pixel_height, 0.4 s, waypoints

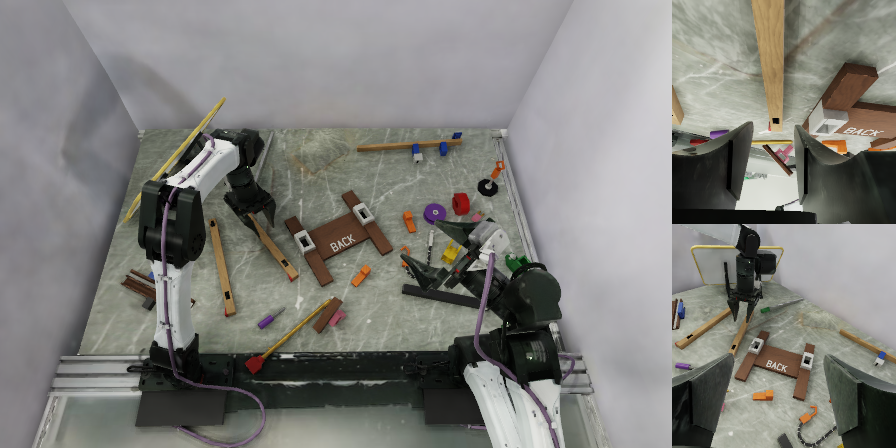R 167 636 347, -71 -9 70, 71 -12 70, 87. L -174 887 523, 10 98 -15, 78 1 62, 40. Camera 963, 1 86 51, 100 -1 0

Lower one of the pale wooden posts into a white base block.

R425240328 L265233063494502493500
